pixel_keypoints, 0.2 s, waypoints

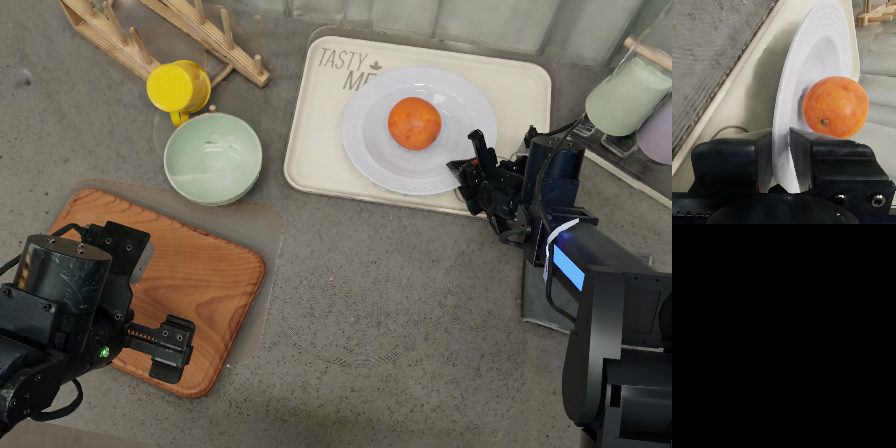R 168 -78 911, -48 -36 80, -35 -76 -55, 8. L -208 98 657, 12 -1 99, -95 -29 11, 86. Camera 862, 0 -36 -93

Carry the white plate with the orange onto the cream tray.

R673459506623442514614407509 L239675500252619501349667500
